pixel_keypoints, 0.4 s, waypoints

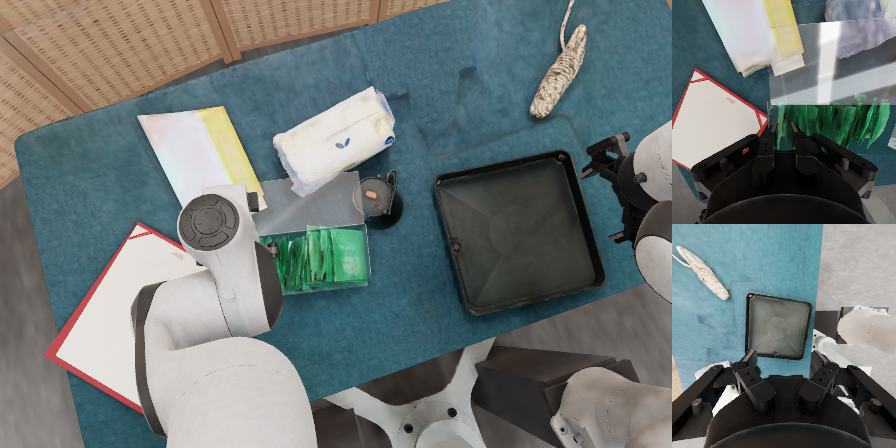R 367 -27 732, 0 22 98, 33 92 -21, 85. L -163 63 924, -6 20 98, 99 -9 8, 20. Camera 1022, 0 -20 -98

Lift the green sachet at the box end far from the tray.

L399539507415554505401557506
